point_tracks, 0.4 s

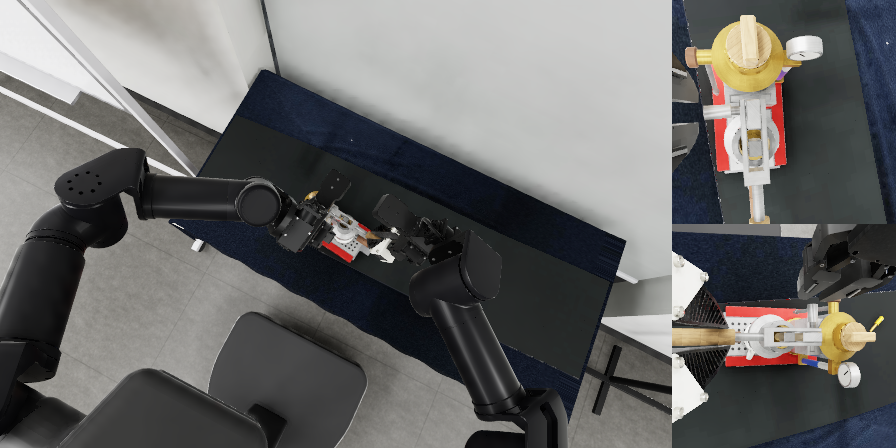R 96 34 984, -33 0 94, 56 -81 20, 18. L -34 11 987, 14 4 99, 80 59 -14, 17. Camera 1174, -1 -25 -97
0: (397.8, 239.8, 0.871)
1: (370.5, 244.1, 0.981)
2: (378.7, 231.7, 0.988)
10: (312.8, 227.1, 0.869)
11: (328.2, 233.0, 0.985)
12: (316.3, 224.2, 0.990)

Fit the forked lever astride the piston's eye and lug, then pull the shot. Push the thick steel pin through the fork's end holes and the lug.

0: (397.9, 239.8, 0.871)
1: (372.4, 241.2, 0.982)
2: (376.8, 234.6, 0.986)
10: (312.8, 227.2, 0.869)
11: (325.5, 231.1, 0.986)
12: (319.1, 226.4, 0.989)
